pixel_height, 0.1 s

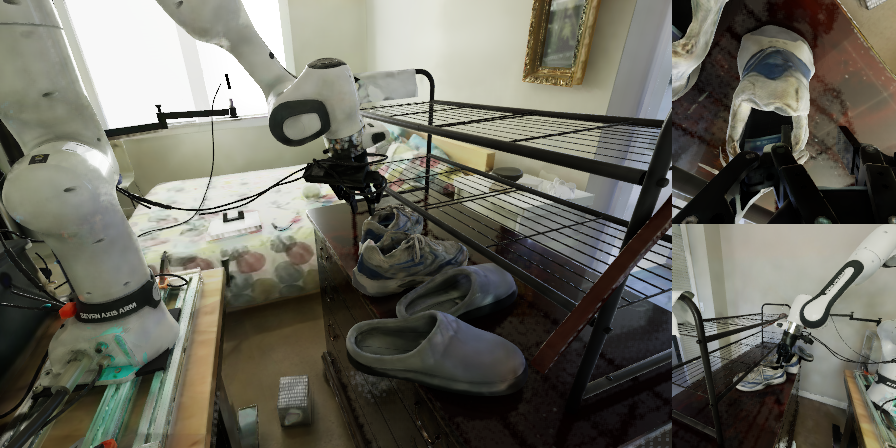R 44 308 742, 18 95 27, -88 3 47, 42. Camera 427, -3 42 91, 100 7 0

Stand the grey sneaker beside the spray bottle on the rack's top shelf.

R371225070498499506501
